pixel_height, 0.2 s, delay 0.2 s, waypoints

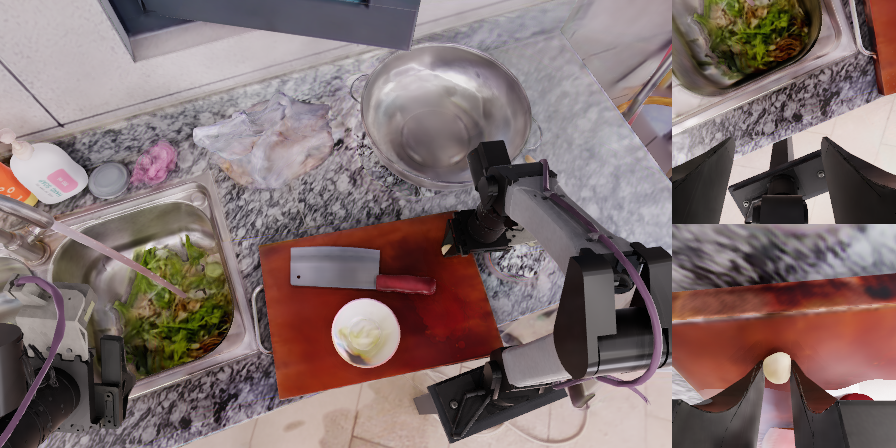R 217 818 299, -1 100 -2, 10 -1 -99, 18. L -285 587 49, 4 82 58, 100 1 -8, 64. Camera 859, 0 92 39, 100 0 0

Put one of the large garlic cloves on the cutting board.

R451247043502500499482 L102377272501499500499
